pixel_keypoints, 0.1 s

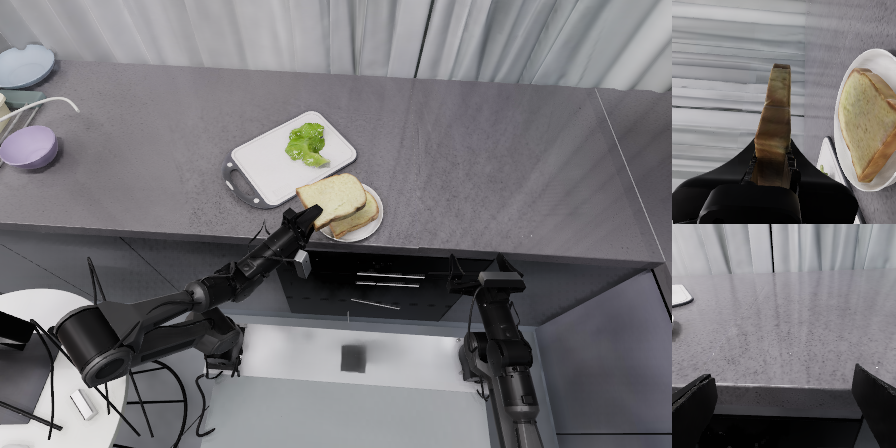R 314 80 828, -3 -75 66, 100 0 5, 100. L -41 -24 795, 68 -63 37, -1 50 87, 14. Camera 815, 0 -49 -87

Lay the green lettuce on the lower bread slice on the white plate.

R656624497613552497665552497 L439538500480488496480477503
